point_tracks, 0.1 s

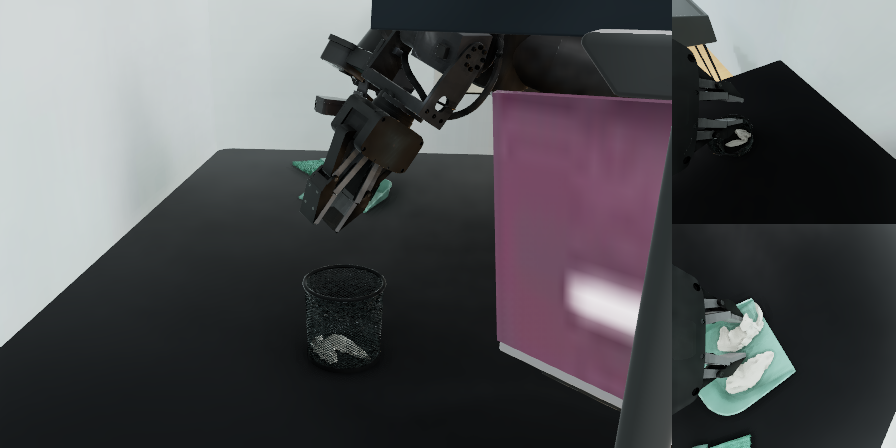R 45 -65 1279, -23 95 23, -42 -31 86, 49. L -11 -13 703, -55 81 20, 62 25 74, 28. Camera 401, 0 -94 -34
0: (374.7, 129.4, 1.252)
1: (367.6, 194.9, 1.250)
2: (351.7, 185.6, 1.309)
10: (390.2, 116.1, 0.680)
11: (340.1, 217.0, 0.721)
12: (311.3, 205.2, 0.685)

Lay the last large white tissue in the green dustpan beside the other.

0: (374.6, 129.5, 1.252)
1: (368.0, 195.3, 1.249)
2: (351.3, 185.5, 1.310)
10: (390.0, 115.8, 0.680)
11: (340.2, 216.9, 0.721)
12: (310.8, 204.9, 0.685)
